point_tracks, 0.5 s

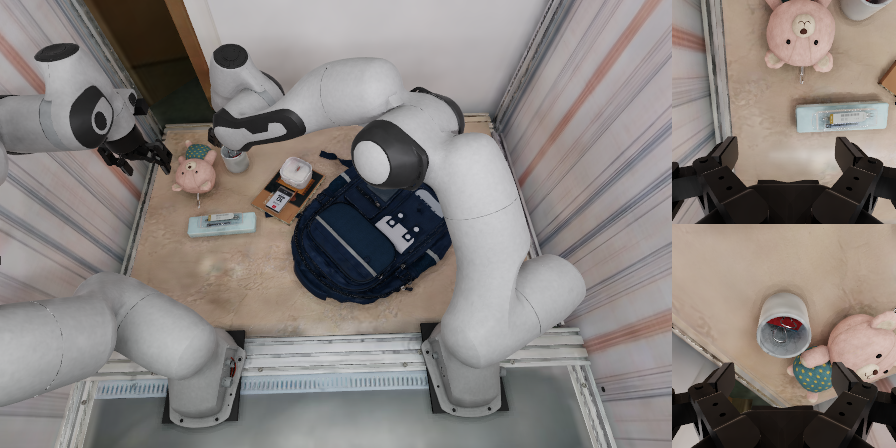R -304 -258 1057, -27 26 93, -57 73 -38, 85. L -458 -129 902, 2 48 88, 100 -4 -1, 85. Camera 951, -2 -48 -88
0: (230.1, 111.2, 0.946)
1: (242.0, 122.6, 1.077)
2: (217.2, 145.9, 1.038)
10: (122.9, 137.4, 0.797)
11: (170.2, 170.3, 0.902)
12: (127.6, 171.9, 0.902)

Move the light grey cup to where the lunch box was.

0: (229.4, 111.2, 0.945)
1: (241.3, 122.6, 1.076)
2: (216.5, 146.0, 1.037)
10: (122.9, 137.4, 0.797)
11: (170.3, 170.3, 0.902)
12: (127.5, 171.9, 0.903)
